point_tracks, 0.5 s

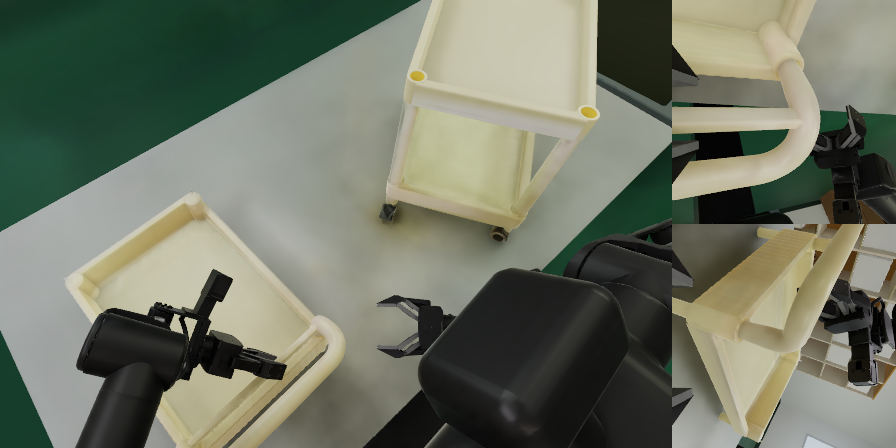R 87 200 847, -98 2 18, 1 -98 20, 74. L -111 250 757, 82 37 43, 46 2 -89, 41. Camera 980, 0 -51 -86
0: (442.7, 327.0, 0.825)
1: (380.1, 350.5, 0.838)
2: (379.8, 301.6, 0.857)
10: (207.9, 350.0, 0.705)
11: (278.9, 371.9, 0.729)
12: (267.4, 361.1, 0.784)

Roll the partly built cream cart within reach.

0: (464.4, 317.9, 0.850)
1: (401.9, 337.3, 0.862)
2: (404.2, 290.2, 0.892)
10: (182.7, 343.2, 0.685)
11: (263.6, 367.0, 0.685)
12: (242.7, 348.1, 0.791)
